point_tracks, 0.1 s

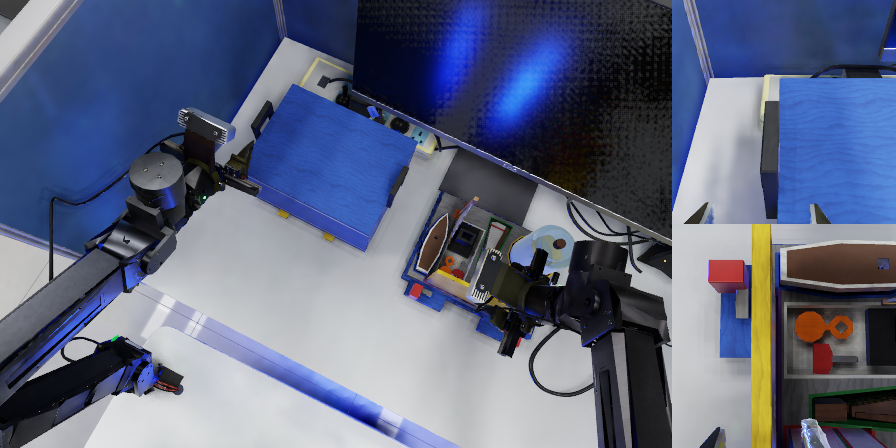R 241 116 710, -45 3 89, 44 -86 25, 29. L -159 -134 709, 43 -69 58, 89 44 -13, 38. Camera 828, 0 -28 -96
0: (552.3, 306.1, 0.603)
1: (480.7, 309.7, 0.704)
2: (491.5, 282.4, 0.716)
10: (191.2, 188.8, 0.639)
11: (252.9, 148.0, 0.706)
12: (221.7, 133.0, 0.713)

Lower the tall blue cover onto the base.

0: (551.4, 304.6, 0.604)
1: (479.4, 308.1, 0.705)
2: (490.4, 280.3, 0.717)
10: (191.1, 188.8, 0.640)
11: (252.7, 147.9, 0.706)
12: (221.8, 133.0, 0.713)
